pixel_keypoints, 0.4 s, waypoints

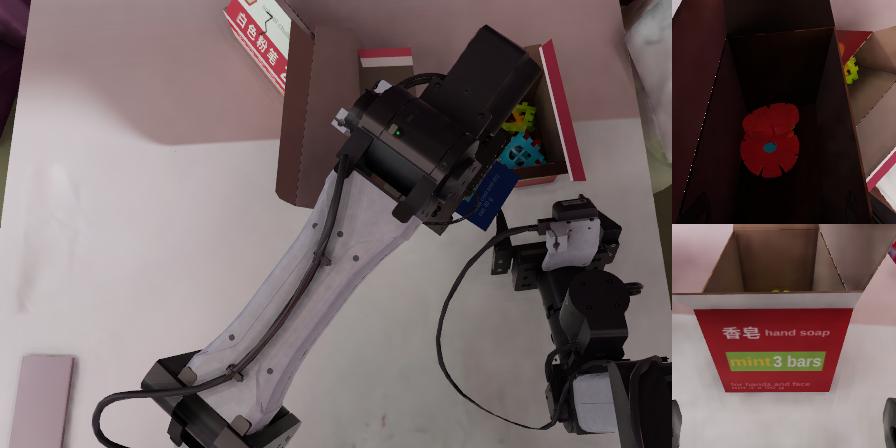R 253 -15 828, -8 -82 56, 99 -15 -7, 98. L 119 -55 679, 27 -3 96, 56 -81 -18, 65. Camera 873, -10 -25 -96

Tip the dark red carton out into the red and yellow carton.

R730609500656492500751471500 L601407504638374506593470502
